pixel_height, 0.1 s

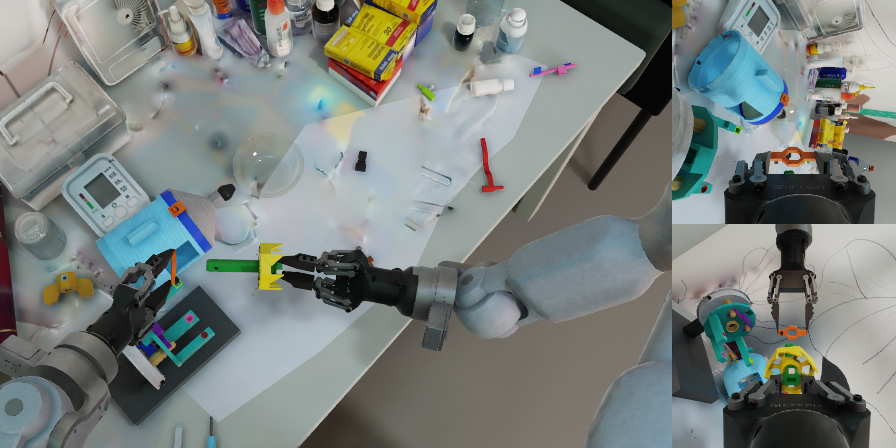R -77 1097 346, -98 -2 18, 12 -83 55, 22. L -227 1061 333, 34 55 76, 15 -83 54, 54. Camera 1280, 0 94 35, 100 0 0

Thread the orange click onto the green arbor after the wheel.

R281266188504494503478 L188268214503499496460
